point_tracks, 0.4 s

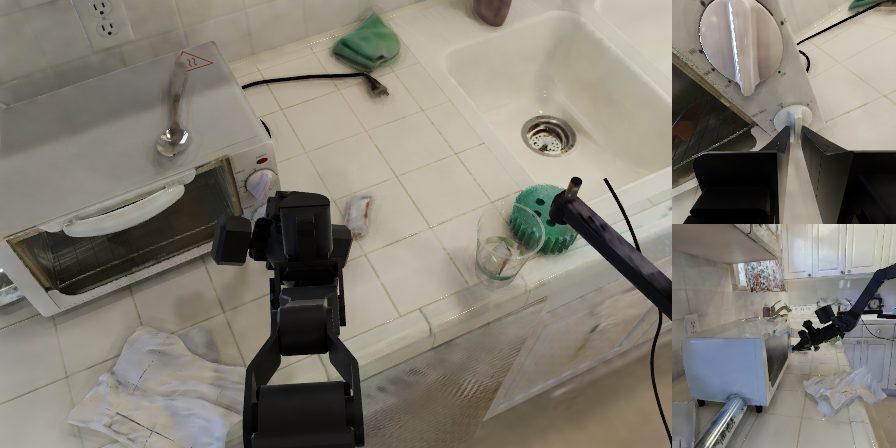R -96 0 903, -38 -40 84, 89 7 44, 7. Camera 808, -2 -56 -82
0: (296.0, 261.4, 0.803)
1: (259.2, 223.2, 0.897)
2: (277.3, 224.7, 0.909)

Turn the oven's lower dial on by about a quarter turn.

0: (298.7, 261.9, 0.803)
1: (264.6, 220.3, 0.897)
2: (275.2, 228.5, 0.909)
